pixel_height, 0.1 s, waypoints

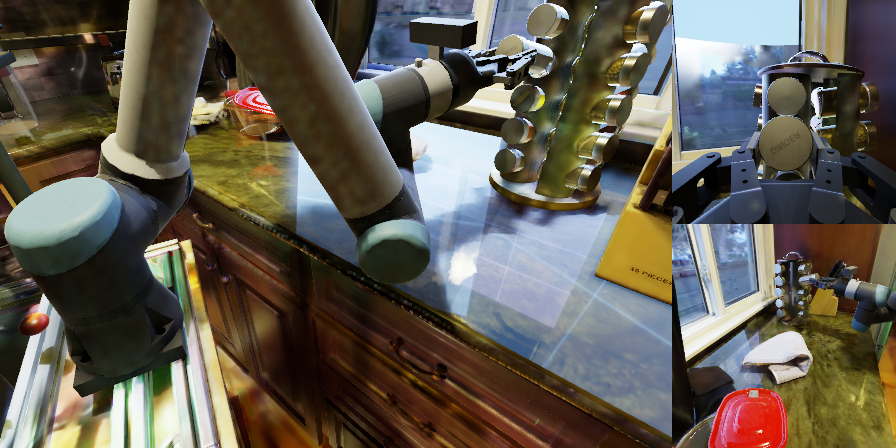R 258 103 572, 85 -13 51, 51 0 -86, 41. Camera 355, -3 57 82, 100 5 0

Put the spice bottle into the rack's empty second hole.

R512059249499500502460
